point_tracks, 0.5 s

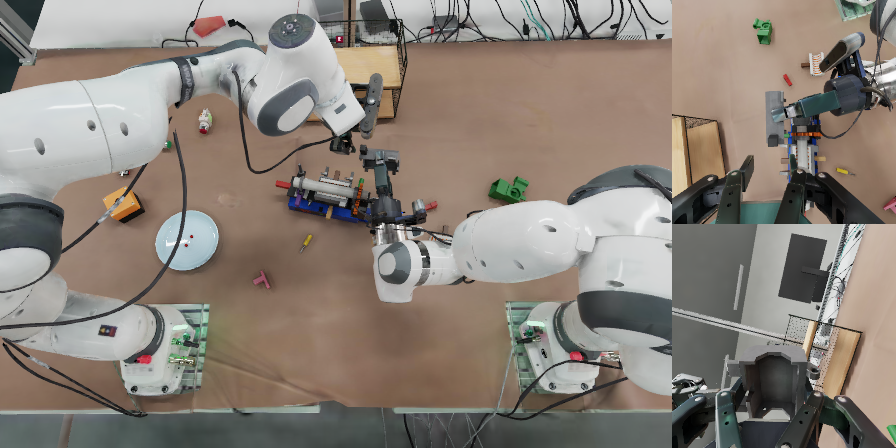R 113 -162 931, -5 -96 26, 25 24 94, 67. L 37 -195 851, 30 23 93, -19 96 -18, 43. Camera 1055, -2 -33 -94
0: (385.0, 205.1, 0.900)
1: (378.4, 152.8, 0.890)
2: (383.1, 166.6, 0.972)
10: (336.9, 113.1, 0.740)
11: (349.6, 152.3, 0.846)
12: (354.7, 127.0, 0.857)

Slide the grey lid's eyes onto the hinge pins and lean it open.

0: (382.7, 204.9, 0.910)
1: (377.3, 156.4, 0.918)
2: (380.7, 163.6, 0.962)
10: (336.9, 113.1, 0.740)
11: (349.6, 152.4, 0.846)
12: (354.7, 127.0, 0.857)
